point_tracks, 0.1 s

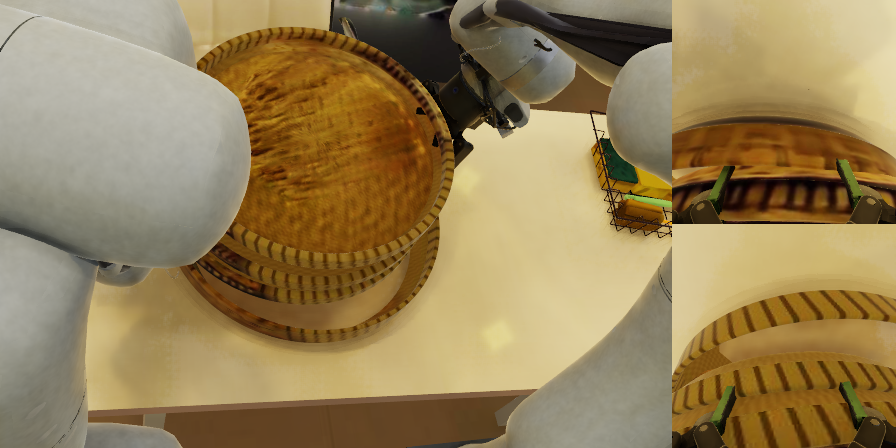R 116 -118 1129, -61 55 56, 35 83 -44, 88. L -229 1 999, 14 34 93, -50 -79 36, 87. Camera 942, 25 -52 -81
0: (457.4, 106.2, 1.062)
1: (393.5, 128.4, 1.153)
2: (418.8, 179.0, 1.106)
10: (148.5, 193.7, 0.888)
11: (165.7, 196.4, 1.019)
12: (195.9, 254.0, 0.980)

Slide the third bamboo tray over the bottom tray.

0: (456.0, 108.9, 1.049)
1: (391.1, 130.5, 1.140)
2: (416.1, 182.0, 1.093)
10: (148.4, 193.6, 0.888)
11: (165.7, 196.3, 1.019)
12: (195.7, 254.0, 0.980)
